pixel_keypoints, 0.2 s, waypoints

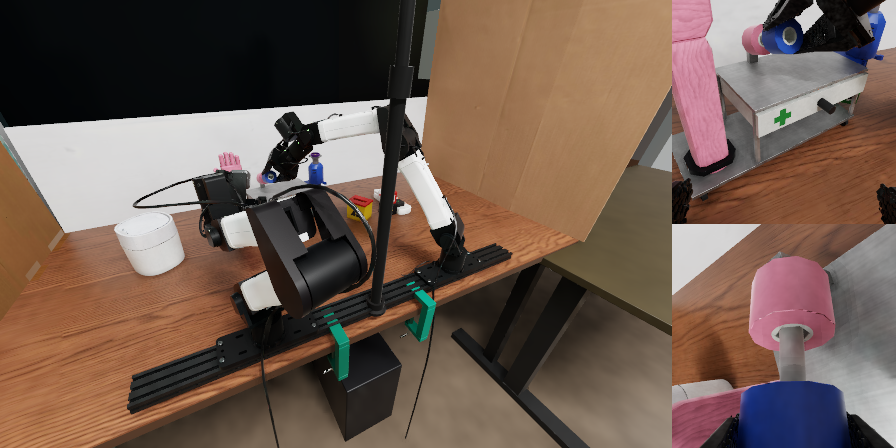R -226 -161 913, -70 43 57, 72 46 52, 42. L -227 -53 704, 1 -32 95, 100 0 -1, 76. Camera 528, 0 -86 -51

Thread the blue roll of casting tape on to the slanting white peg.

R452400523426424525439436518 L397490500432470500396470500
